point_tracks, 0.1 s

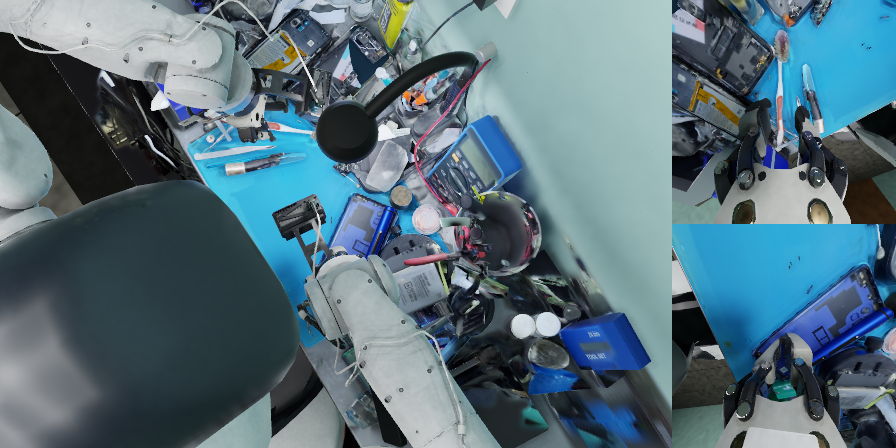R -6 65 1259, -12 -11 99, 90 -43 6, 5. L -101 -153 1254, 27 18 95, -12 98 -16, 31. Camera 1269, 0 -16 -99
0: (341.8, 280.9, 1.141)
1: (324.6, 270.7, 1.259)
2: (339.3, 263.6, 1.260)
10: (238.3, 95.7, 1.141)
11: (266.5, 138.3, 1.250)
12: (270.9, 105.9, 1.258)

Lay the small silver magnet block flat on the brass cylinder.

0: (341.9, 280.1, 1.132)
1: (326.0, 269.3, 1.250)
2: (338.0, 263.5, 1.251)
10: (238.2, 95.7, 1.141)
11: (266.6, 137.9, 1.250)
12: (270.8, 106.0, 1.258)
